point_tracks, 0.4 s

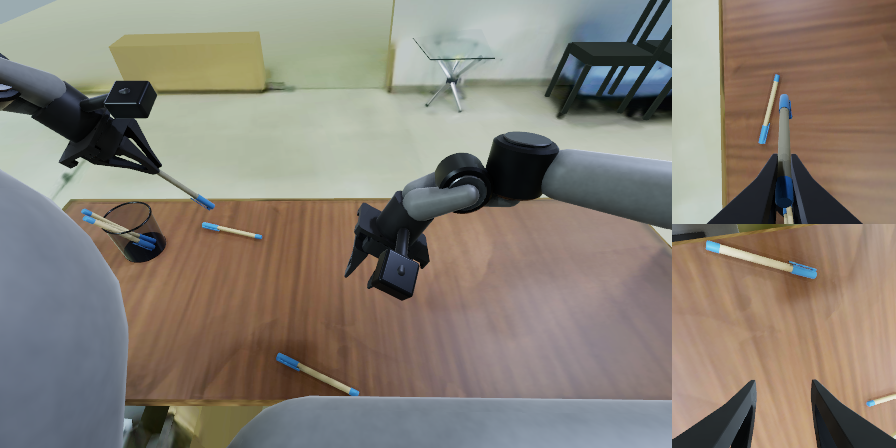R 36 74 480, -45 72 52, -88 -45 -14, 35. L -273 -86 490, 46 44 77, -2 87 -49, 8. Base. Camera 538, 0 -70 -72
0: (408.0, 214.0, 0.417)
1: (377.2, 283.3, 0.484)
2: (344.3, 267.0, 0.476)
10: (62.0, 108.1, 0.398)
11: (148.6, 173.3, 0.483)
12: (154.0, 158.4, 0.497)
base: (0.000, 0.000, 0.000)

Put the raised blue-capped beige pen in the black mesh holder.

0: (376.4, 234.4, 0.407)
1: (363.9, 298.9, 0.483)
2: (328.2, 299.6, 0.462)
10: (-13.2, 87.6, 0.398)
11: (79.4, 157.3, 0.492)
12: (84.6, 147.1, 0.501)
